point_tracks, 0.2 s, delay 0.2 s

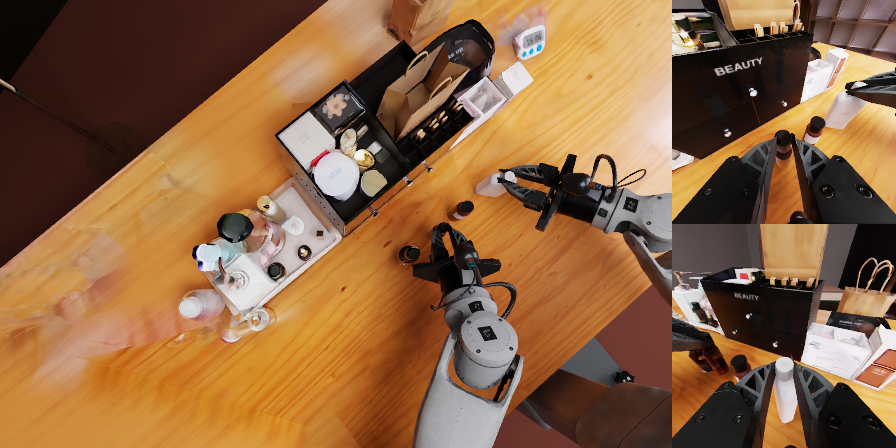R 317 -91 809, -81 -36 46, 46 -88 13, 20. L 200 8 805, -5 -70 71, 100 -7 0, 19. Camera 918, 0 -14 -99
0: (571.6, 196.7, 0.753)
1: (499.5, 185.2, 0.807)
2: (508.1, 166.8, 0.812)
10: (459.2, 278.5, 0.719)
11: (453.1, 227.4, 0.805)
12: (432.2, 228.9, 0.805)

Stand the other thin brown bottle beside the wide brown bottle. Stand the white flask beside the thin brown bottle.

0: (568.0, 198.0, 0.765)
1: (499.3, 182.1, 0.819)
2: (503.6, 173.1, 0.822)
10: (456.5, 279.1, 0.737)
11: (445.7, 229.6, 0.823)
12: (435.3, 230.4, 0.823)
